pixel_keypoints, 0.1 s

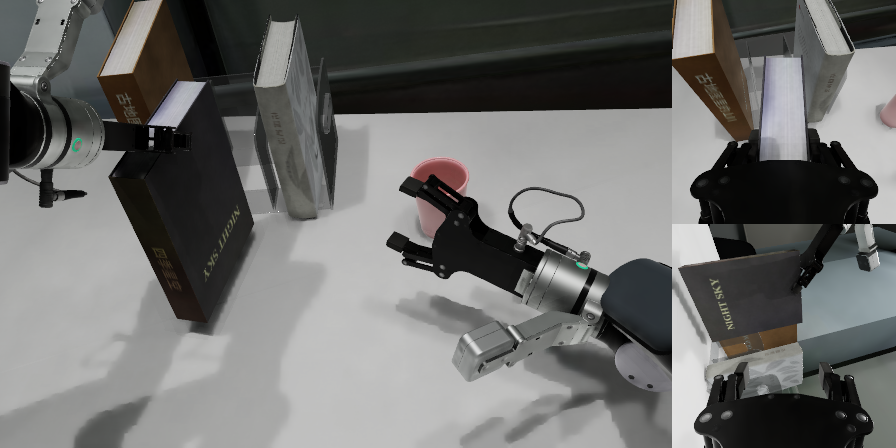R 70 -8 732, -86 -42 29, 12 -73 -68, 67. L -176 -85 734, 29 -7 95, 95 9 -28, 39. Camera 675, -15 -68 -71

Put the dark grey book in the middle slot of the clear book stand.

R681566500562532498578442502 L253364500335372508317370493
